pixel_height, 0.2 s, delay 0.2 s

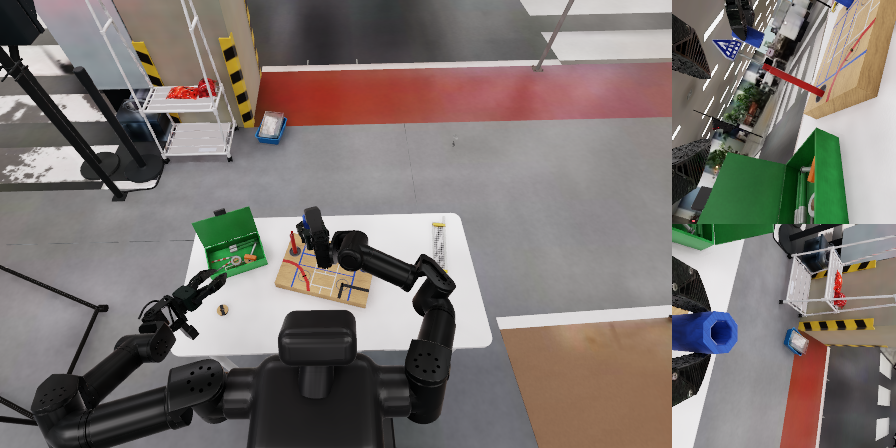R -108 1069 705, -26 54 80, 95 1 31, 36. L -406 1101 525, 54 25 81, -81 41 42, 57. Camera 1327, 0 84 55, 100 1 0

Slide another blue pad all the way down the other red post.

R296223255502486500464 L220271226500500500501
